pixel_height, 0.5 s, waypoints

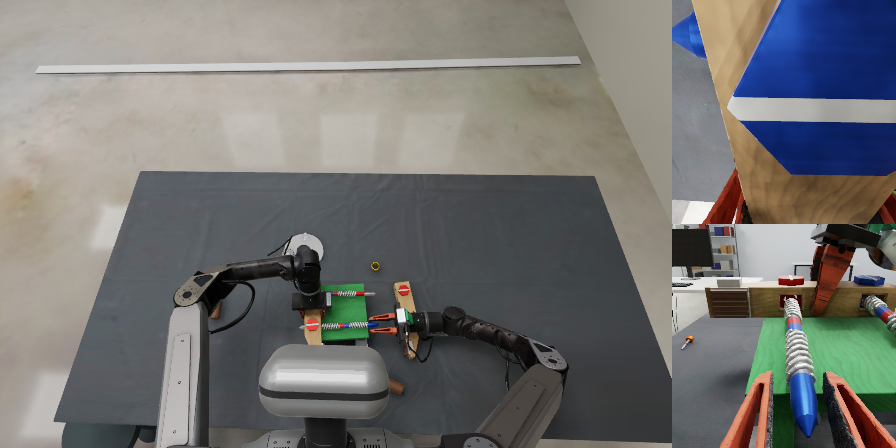R 94 1109 295, -100 0 -5, -5 0 100, 27. L -85 1101 319, 1 96 -26, 100 0 5, 46. Camera 1212, -1 87 50, 100 2 0

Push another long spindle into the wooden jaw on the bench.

R373325103500500499499 L313316109500500499456
